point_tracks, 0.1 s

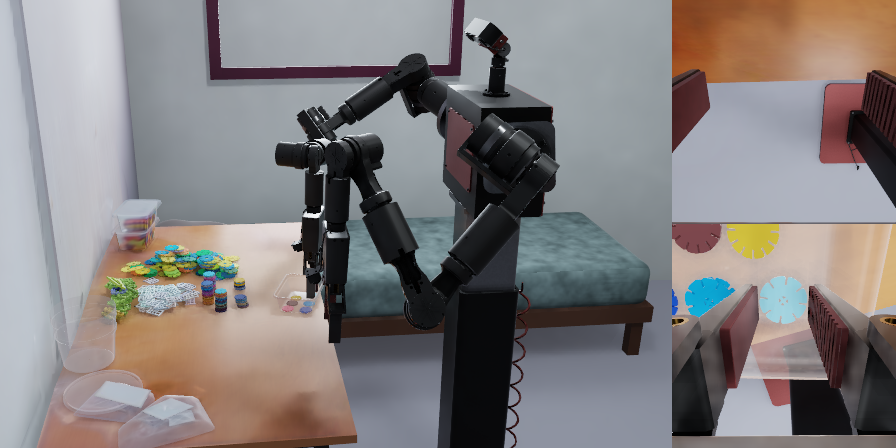R -62 172 1959, -3 94 35, 16 -34 93, 31. L -8 212 1487, -4 93 35, -10 -35 93, 86. Camera 855, 0 -94 -34
0: (313.1, 247.1, 1.918)
1: (310.5, 293.7, 1.936)
2: (314.2, 285.6, 1.983)
10: (334.1, 275.8, 1.445)
11: (329.4, 318.2, 1.536)
12: (334.5, 344.1, 1.438)

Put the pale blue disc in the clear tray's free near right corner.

0: (313.2, 247.3, 1.918)
1: (310.3, 294.5, 1.932)
2: (314.5, 285.1, 1.987)
10: (334.1, 275.9, 1.445)
11: (329.4, 318.3, 1.536)
12: (334.6, 344.2, 1.438)
